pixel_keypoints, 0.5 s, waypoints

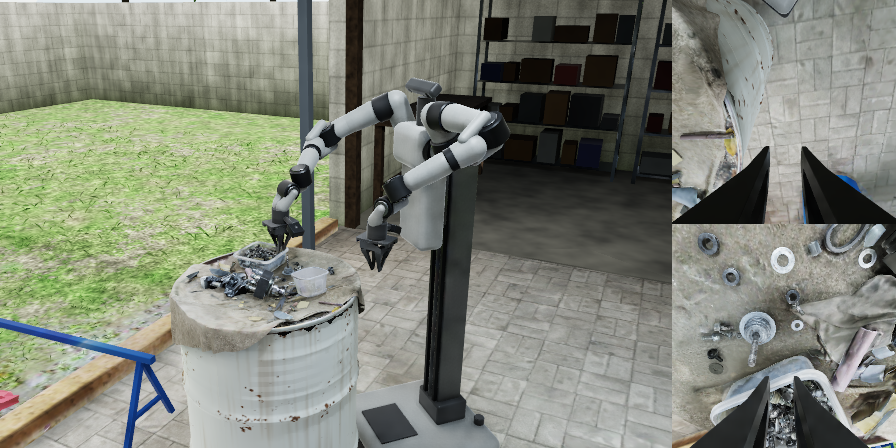R -178 75 1902, -3 93 36, -81 19 -56, 16. L 115 122 1685, 0 94 33, 83 19 -53, 21. Camera 823, 0 -94 -34

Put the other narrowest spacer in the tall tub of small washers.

R450516487456564491443569488 L541505500545566501535562498
